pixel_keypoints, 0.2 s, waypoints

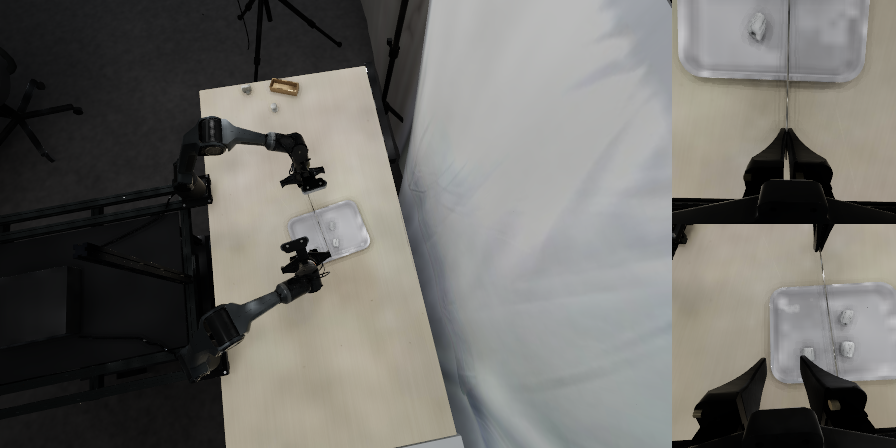R -109 107 1128, -19 -19 96, 94 -32 12, 43. L -112 -128 1240, 11 56 82, -93 34 -11, 2. Camera 1200, 0 -28 -96

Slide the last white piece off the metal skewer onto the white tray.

R469569485455557486476546487 L467425501471458502473457501
